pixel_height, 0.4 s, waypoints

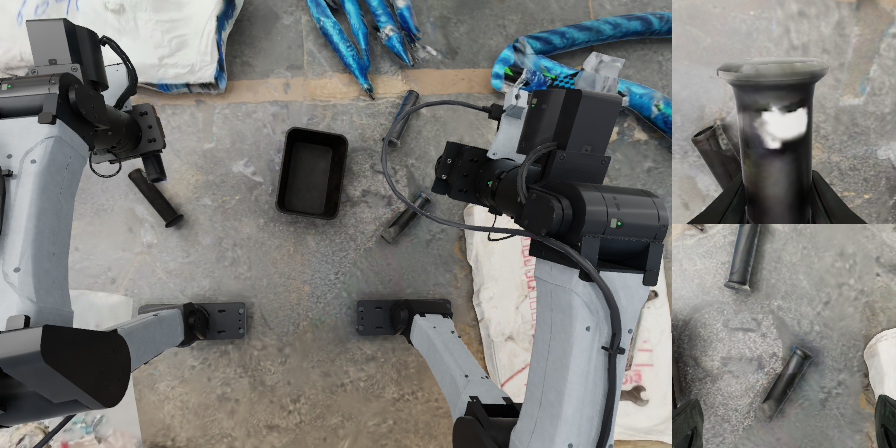R 245 473 108, 6 93 37, 98 1 -20, 83. L -254 590 170, -4 99 16, 96 -1 26, 29. Camera 714, 11 99 6, 99 -11 0

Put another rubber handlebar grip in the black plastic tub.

R446191188491526501492 L205151129501516500487
